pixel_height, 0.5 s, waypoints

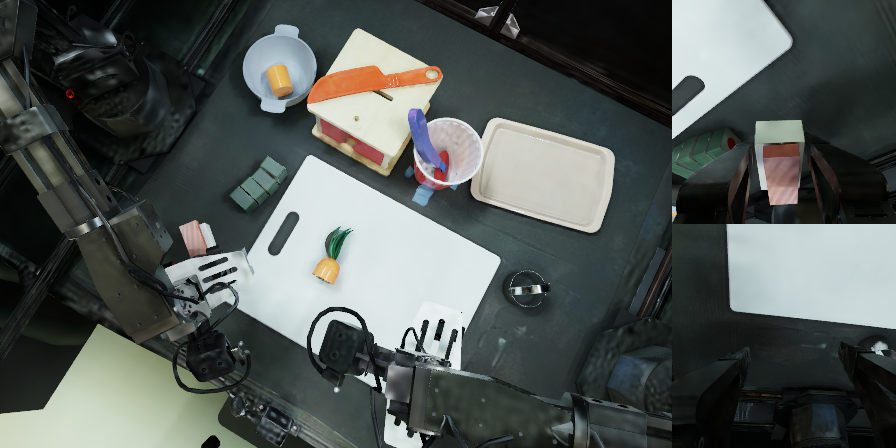R 114 567 -93, 18 98 -6, 32 0 95, 68. L -187 617 41, -8 97 24, -93 1 -36, 35. Camera 705, 0 99 16, 100 0 0

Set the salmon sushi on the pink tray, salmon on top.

R417371148501457498501 L242251100499426499465
